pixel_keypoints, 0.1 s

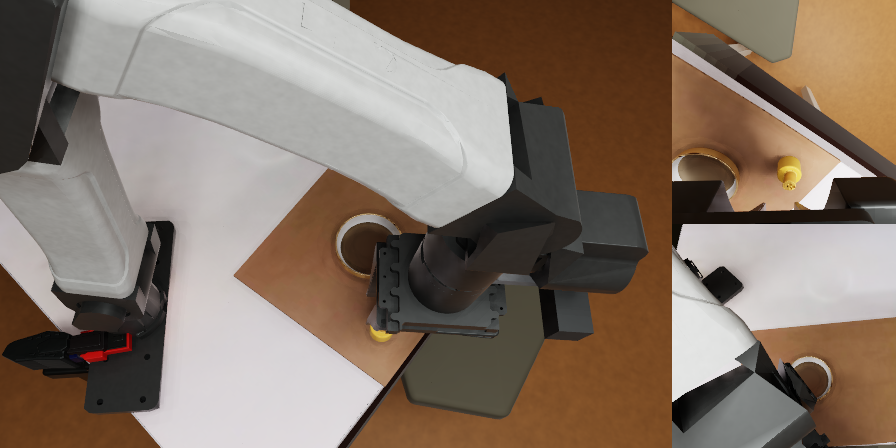R 36 77 500, -6 42 91, -5 91 -42, 25. Camera 536, 1 -45 -89

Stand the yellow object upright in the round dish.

R557554476542598478541661479
